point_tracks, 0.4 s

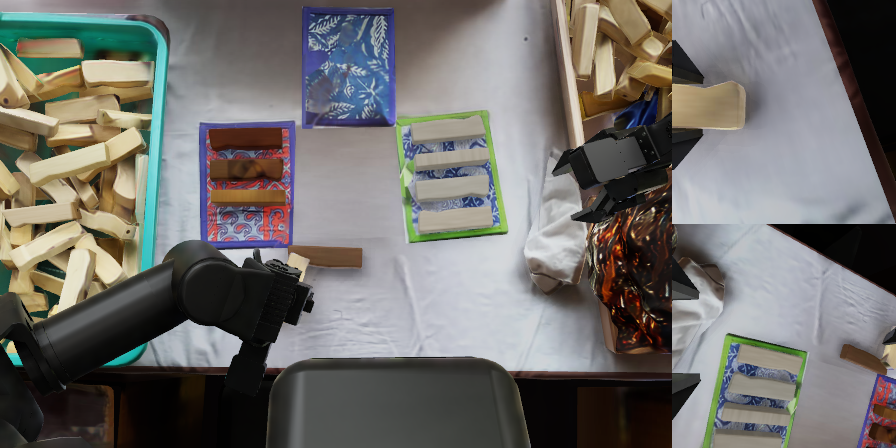R 310 -42 1003, -41 31 86, -34 -93 17, 55. L -72 99 1146, 7 1 100, -93 -35 7, 34. Camera 1171, 0 -19 -98
0: (642.4, 156.5, 0.900)
1: (584.8, 218.5, 0.996)
2: (562.3, 165.7, 1.009)
10: (275.9, 297.3, 1.027)
11: (270.8, 283.9, 1.148)
12: (304.5, 296.8, 1.145)

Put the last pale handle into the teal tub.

0: (642.5, 156.5, 0.900)
1: (584.8, 218.5, 0.997)
2: (562.4, 165.7, 1.010)
10: (273.6, 294.9, 0.993)
11: (279.4, 285.0, 1.113)
12: (292.3, 290.0, 1.112)
